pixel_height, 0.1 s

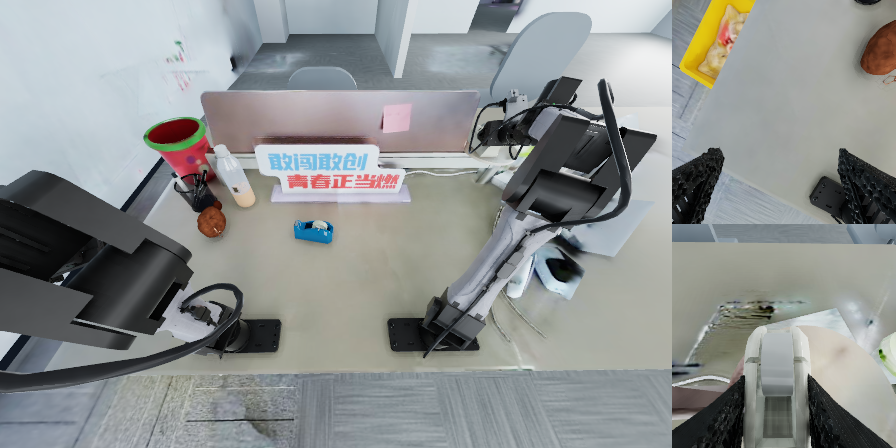R 479 367 615, 2 56 82, 100 -3 -1, 42. L -478 366 171, -16 94 29, 87 0 49, 92. Camera 558, 0 81 59, 100 0 0

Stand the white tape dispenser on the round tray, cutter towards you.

R487136191499499501458 L086265192500500500501
